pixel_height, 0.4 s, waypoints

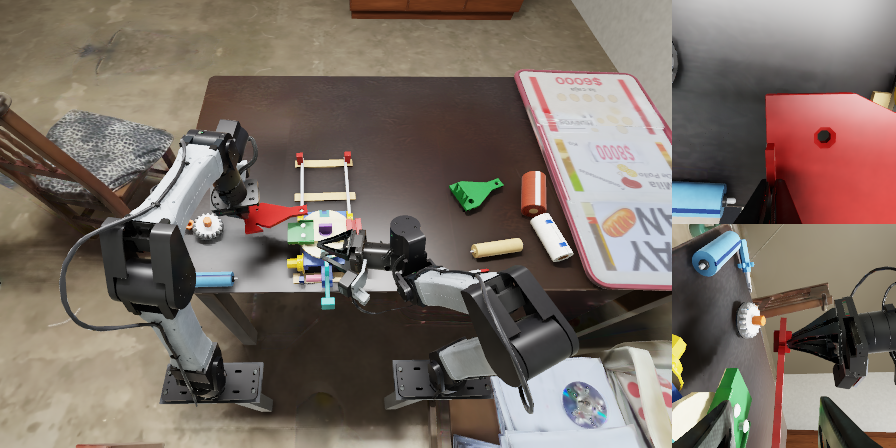R -13 691 342, -97 16 18, -14 -98 12, 42. L -206 705 445, 4 100 6, 99 -5 16, 4. Camera 843, 1 86 51, 100 -2 0

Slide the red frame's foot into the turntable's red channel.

R322246165507498503499 L264223168518568487496
